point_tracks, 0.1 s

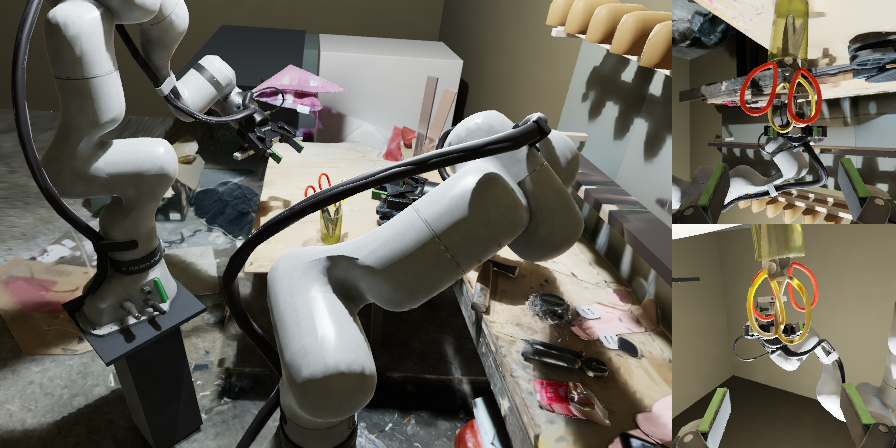R 105 -93 1278, -90 -23 36, -43 45 -78, 85. L -115 -178 1359, 73 66 -18, 52 -38 76, 86. Camera 840, 0 -83 -56
0: (426.0, 196.5, 1.234)
1: (386.2, 178.0, 1.319)
2: (370.7, 194.9, 1.236)
10: (259.4, 127.1, 1.381)
11: (303.5, 150.2, 1.400)
12: (279.7, 161.5, 1.319)

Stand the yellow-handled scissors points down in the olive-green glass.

0: (425.8, 196.2, 1.234)
1: (386.2, 177.7, 1.319)
2: (370.4, 194.6, 1.236)
10: (259.4, 127.9, 1.380)
11: (303.5, 151.1, 1.399)
12: (279.6, 162.4, 1.318)
